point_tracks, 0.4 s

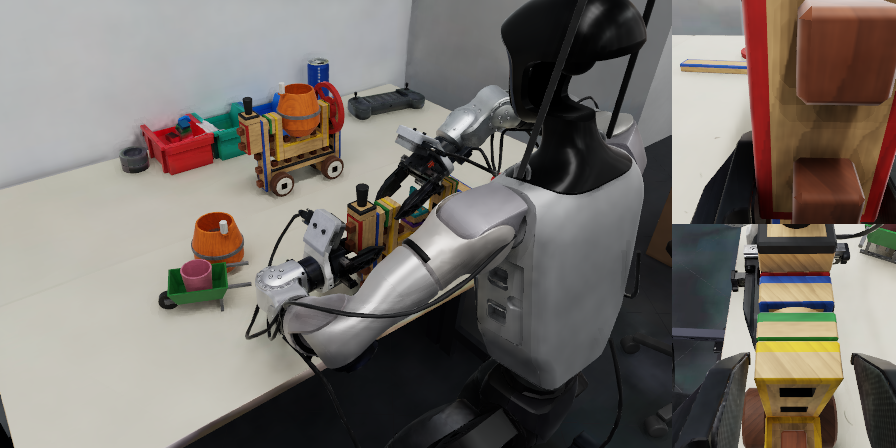R 83 -27 864, -69 71 -13, -60 -46 66, 44. L 53 32 874, 79 -35 50, 61 45 -65, 31. Camera 625, 0 -82 -57
0: (442.5, 151.9, 0.879)
1: (404.4, 215.7, 0.842)
2: (376.9, 197.2, 0.885)
10: (306.7, 275.2, 0.814)
11: (380.9, 252.6, 0.857)
12: (359.6, 236.8, 0.890)

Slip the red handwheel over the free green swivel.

0: (453.0, 140.1, 0.884)
1: (416.3, 203.2, 0.847)
2: (387.7, 185.3, 0.890)
10: (306.6, 275.1, 0.814)
11: (374.2, 247.7, 0.867)
12: (365.9, 241.6, 0.880)
